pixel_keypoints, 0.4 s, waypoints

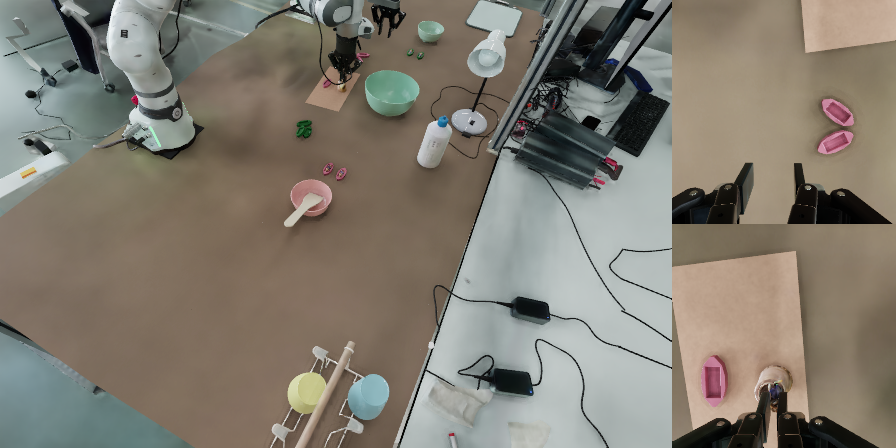R 28 -563 1395, -6 56 82, 91 37 -18, 11. L 197 -774 1463, -6 57 82, -90 -39 20, 37. Camera 883, 6 -57 -82

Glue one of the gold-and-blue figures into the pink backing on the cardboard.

R499226498495271497500273499 L554168500543213499554217501
